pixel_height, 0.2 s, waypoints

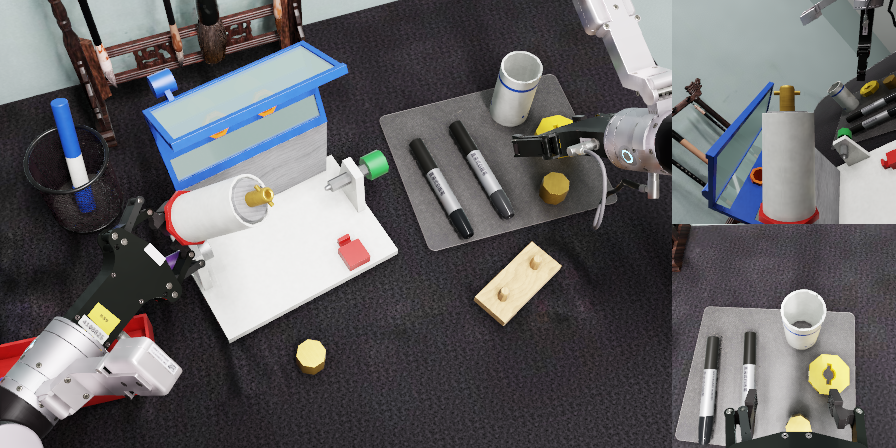R 236 753 521, -28 77 58, 93 6 37, 67. L -153 699 381, 50 7 86, 58 72 -40, 22. Camera 840, 0 88 48, 100 0 0

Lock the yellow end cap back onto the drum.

R571124074494509494501 L176223141500500500478
